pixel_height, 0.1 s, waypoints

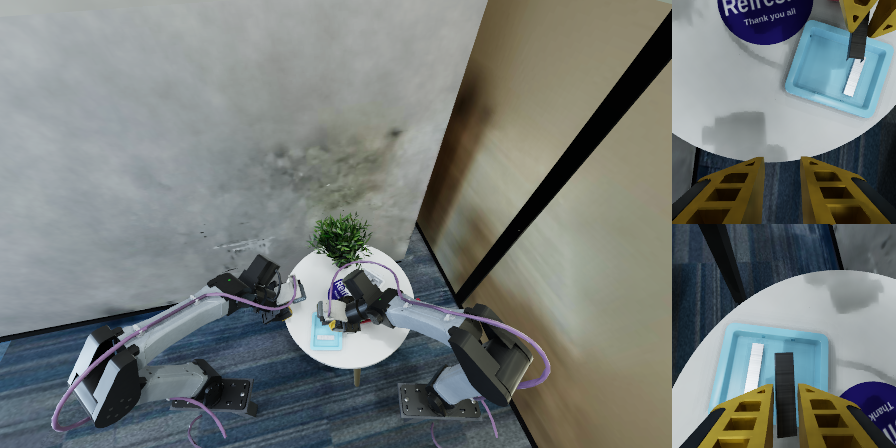R -25 814 297, -66 75 2, -9 -11 99, 12. L -156 784 327, 44 88 15, 32 1 -95, 20. Camera 884, -1 77 64, 100 2 0

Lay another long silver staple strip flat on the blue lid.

R327322062498515501493 L287306114500501496499
